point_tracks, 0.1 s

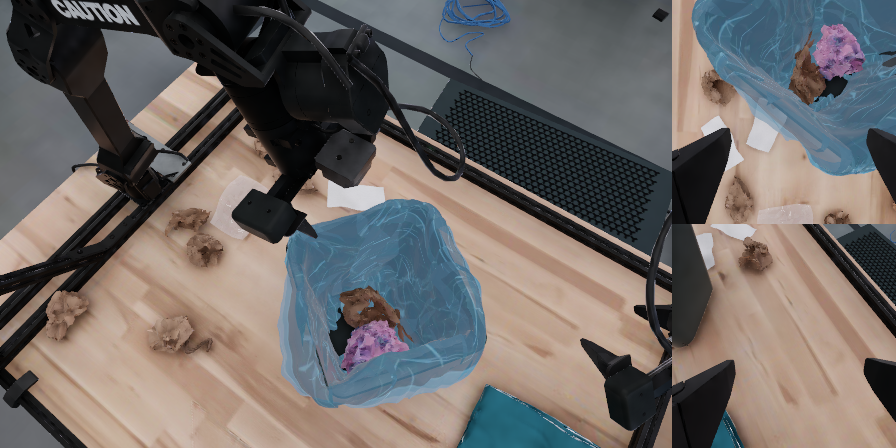R 331 125 505, -31 -24 92, 88 -43 18, 79. L -8 -25 489, 32 54 78, -54 78 -32, 78. Camera 710, -1 -41 -91
0: (737.3, 391.2, 0.394)
1: (585.3, 350.7, 0.496)
2: (649.5, 310.5, 0.514)
10: (285.7, 126.3, 0.396)
11: (304.8, 236.3, 0.473)
12: (352.1, 170.2, 0.505)

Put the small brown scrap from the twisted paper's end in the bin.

0: (737.4, 391.1, 0.394)
1: (585.0, 350.8, 0.496)
2: (649.7, 310.4, 0.514)
10: (270.9, 102.5, 0.412)
11: (291.2, 212.8, 0.490)
12: (337.2, 148.9, 0.522)
